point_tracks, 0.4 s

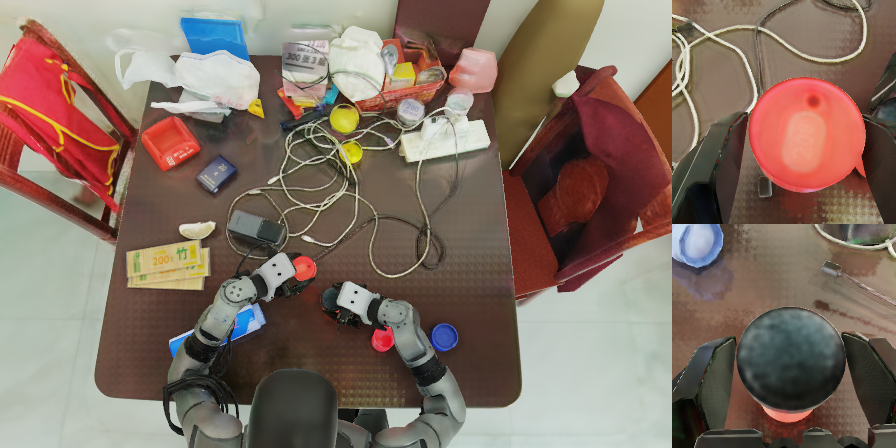R -7 161 1041, -80 -11 60, 36 -87 32, 53. L -67 93 1013, 75 -26 60, 48 84 -24, 53. Camera 1108, 0 -35 -94
0: (380.0, 311.4, 0.969)
1: (326.2, 315.0, 1.029)
2: (338.7, 283.6, 1.052)
10: (254.6, 287.7, 0.940)
11: (312.0, 283.6, 1.004)
12: (295.7, 253.4, 1.022)

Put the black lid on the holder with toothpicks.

0: (378.5, 311.5, 0.970)
1: (330.4, 307.8, 1.042)
2: (335.9, 294.1, 1.053)
10: (254.6, 287.7, 0.940)
11: (307.4, 275.2, 1.009)
12: (300.1, 261.7, 1.017)
